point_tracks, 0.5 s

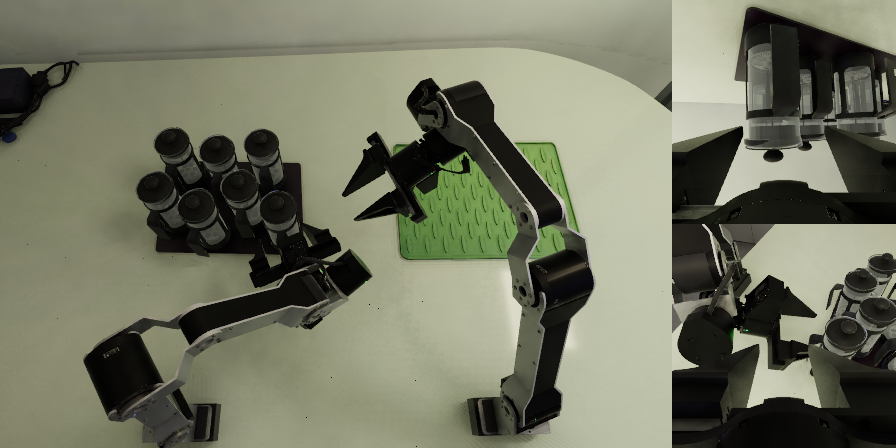R 30 -32 681, -78 53 33, -38 -82 43, 47. L -102 22 803, -40 -55 73, -90 38 -20, 82. Camera 867, -1 -42 -91
0: (417.6, 161.1, 0.642)
1: (363.2, 221.0, 0.666)
2: (346.7, 187.9, 0.695)
10: (303.9, 276.2, 0.715)
11: (257.3, 246.1, 0.792)
12: (307.0, 225.7, 0.813)

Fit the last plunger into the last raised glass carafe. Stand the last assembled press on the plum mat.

0: (417.6, 161.1, 0.642)
1: (363.3, 221.3, 0.666)
2: (346.6, 187.7, 0.695)
10: (307.6, 278.3, 0.698)
11: (261.0, 246.1, 0.777)
12: (311.9, 225.4, 0.795)
